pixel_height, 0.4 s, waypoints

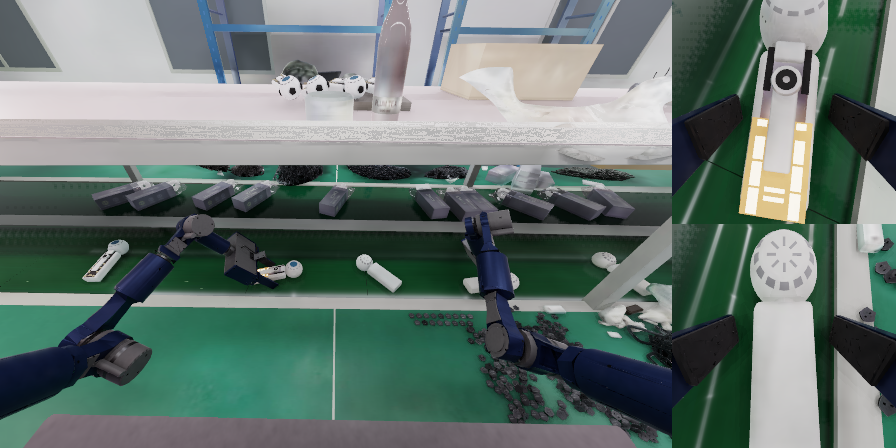R 531 616 489, 57 82 5, 10 0 -100, 86. L -217 623 523, 54 82 18, 30 1 -95, 86. Base. Camera 636, 1 61 79, 100 -1 0

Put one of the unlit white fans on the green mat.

R493282020 L274273017499504499500 B500500500
